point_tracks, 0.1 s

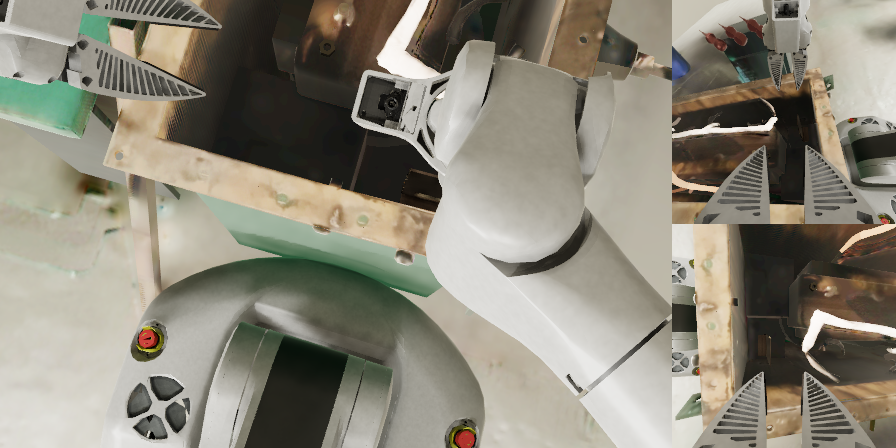R 118 -78 797, 6 -6 100, 26 -96 -7, 47. L -119 -140 714, 70 10 71, -25 96 11, 47. Camera 1119, 0 -16 -99
0: (476.6, 134.4, 0.677)
1: (454.0, 175.1, 0.799)
2: (473.5, 105.0, 0.794)
10: (58.2, 16.9, 0.628)
11: (183.3, 94.9, 0.717)
12: (201.5, 15.7, 0.710)

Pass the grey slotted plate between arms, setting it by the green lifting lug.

done
